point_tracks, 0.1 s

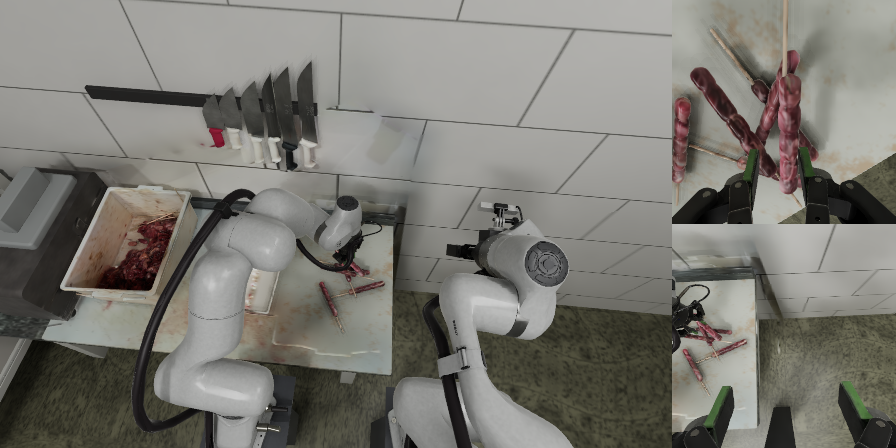R 340 68 902, 3 2 100, 100 9 -4, 91. L 47 132 1387, 3 58 82, 72 -58 38, 39. Camera 1356, 2 -52 -85
0: (491.2, 254.6, 0.782)
1: (449.8, 249.2, 0.904)
2: (494.6, 253.4, 0.900)
10: (348.2, 241.6, 1.289)
11: (353.8, 253.8, 1.398)
12: (342.8, 263.2, 1.375)

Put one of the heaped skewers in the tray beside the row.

10: (349.6, 240.3, 1.291)
11: (354.6, 251.7, 1.402)
12: (343.6, 261.2, 1.380)
